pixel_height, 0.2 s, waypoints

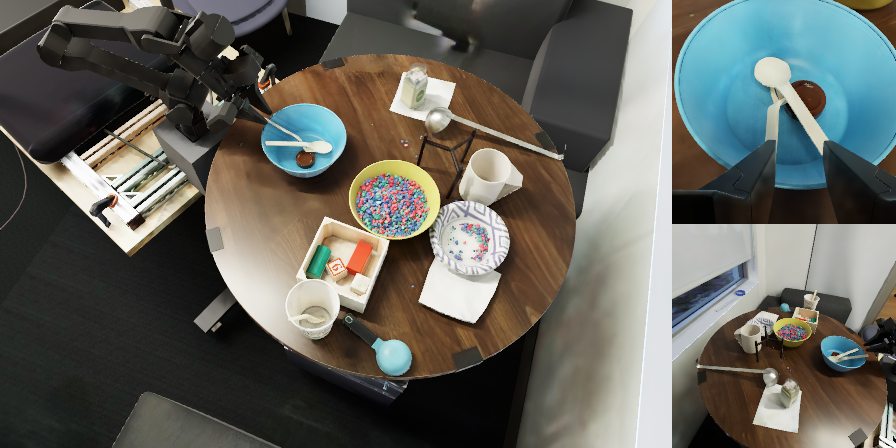R -147 767 634, 69 69 -23, -25 -8 -96, 23. Camera 872, 0 89 45, 100 0 0

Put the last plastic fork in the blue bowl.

R260122148506528494499
